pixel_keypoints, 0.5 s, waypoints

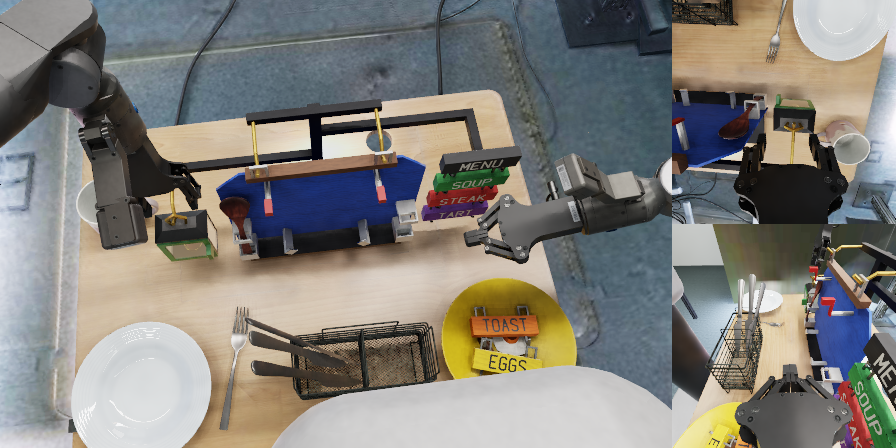R 177 20 737, -94 24 25, -15 -93 35, 0. L -225 -26 750, 12 51 85, -98 18 3, 57. Camera 912, 0 -36 -93

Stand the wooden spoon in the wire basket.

R725490500634533500631512500 L305429463331492487386469468
